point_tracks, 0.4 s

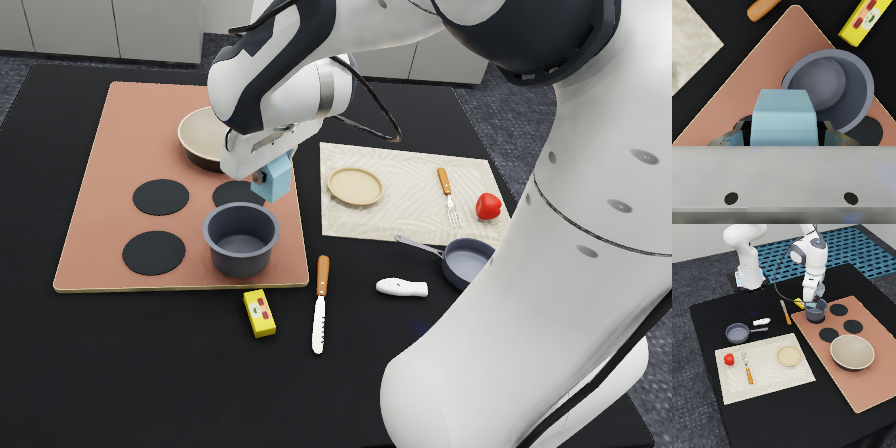R -103 -91 848, -15 71 69, -59 50 -63, 47. Camera 727, 15 -71 -69
0: (277.4, 103.6, 0.765)
1: (285.7, 159.2, 0.869)
2: (258.2, 176.9, 0.826)

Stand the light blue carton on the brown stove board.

0: (186.4, 110.2, 0.730)
1: (195.2, 173.8, 0.819)
2: (185.5, 179.9, 0.805)
